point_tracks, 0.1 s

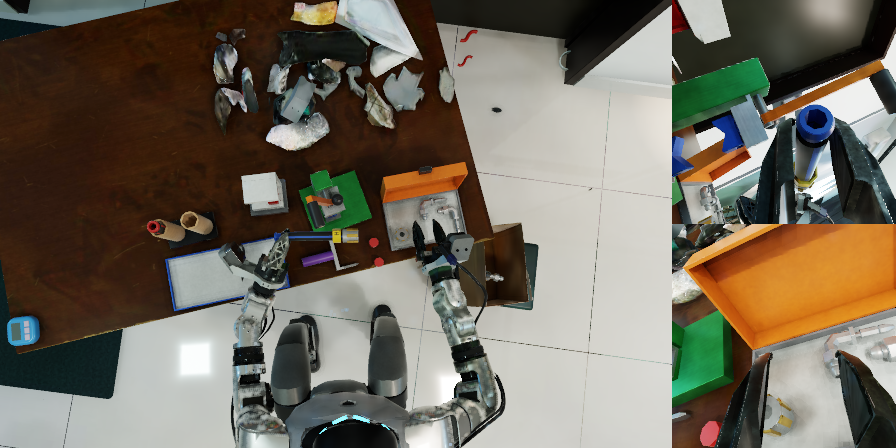R 192 1 1119, -21 -90 39, 92 -5 39, 39. L -99 22 1027, 38 -86 -33, -4 34 -94, 18. Camera 1189, 0 -10 -99
0: (441.8, 277.1, 1.072)
1: (413.7, 225.3, 1.107)
2: (437.1, 224.1, 1.130)
10: (265.0, 285.8, 1.066)
11: (284.4, 238.9, 1.009)
12: (287.0, 232.0, 1.045)

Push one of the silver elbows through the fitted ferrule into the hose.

0: (443.3, 276.4, 1.071)
1: (415.8, 224.4, 1.106)
2: (438.9, 223.3, 1.129)
10: (265.0, 285.8, 1.066)
11: (285.1, 237.3, 1.017)
12: (286.5, 233.6, 1.036)
